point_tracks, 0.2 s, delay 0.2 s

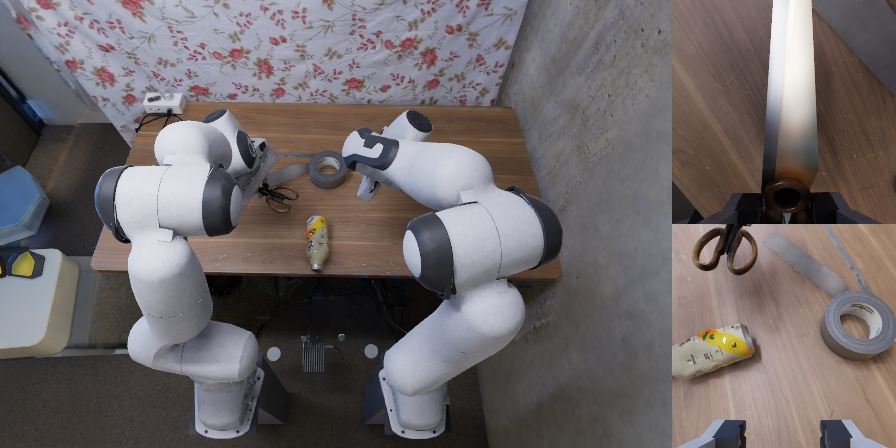R 84 -132 1146, -37 36 86, 31 -83 47, 37. L -223 -105 1223, 30 59 75, 40 -79 47, 23. Camera 1163, 1 -50 -87
0: (385.5, 156.8, 1.043)
1: (362.8, 185.7, 1.132)
2: (368.3, 170.3, 1.160)
10: (244.5, 161.6, 1.133)
11: (266.3, 184.3, 1.233)
12: (259.5, 194.9, 1.213)

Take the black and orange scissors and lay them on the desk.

0: (379.2, 153.9, 1.066)
1: (356.8, 184.1, 1.150)
2: (359.3, 168.4, 1.179)
10: (264.7, 163.6, 1.129)
11: (284.2, 185.1, 1.231)
12: (281.4, 193.3, 1.216)
